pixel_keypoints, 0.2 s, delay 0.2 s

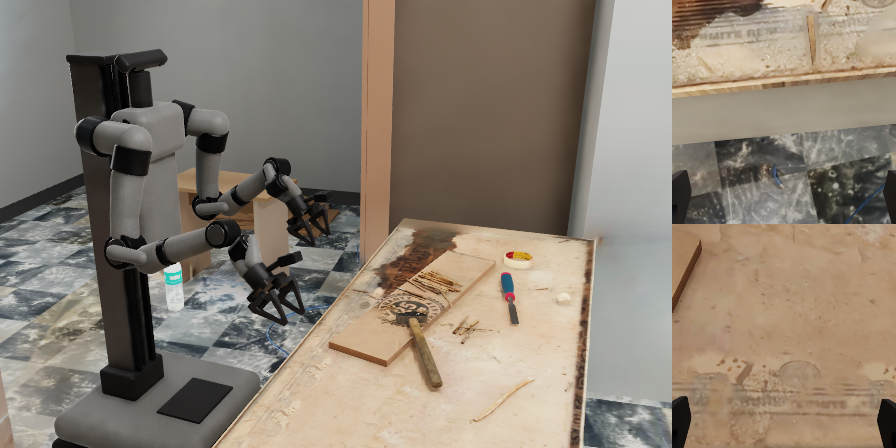R -98 200 1505, 66 73 -16, -36 13 -92, 89. L -47 38 1952, 55 83 2, -44 31 -84, 89. Base. Camera 835, 0 -94 -34

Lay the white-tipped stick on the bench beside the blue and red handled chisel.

R421575500 B520495500
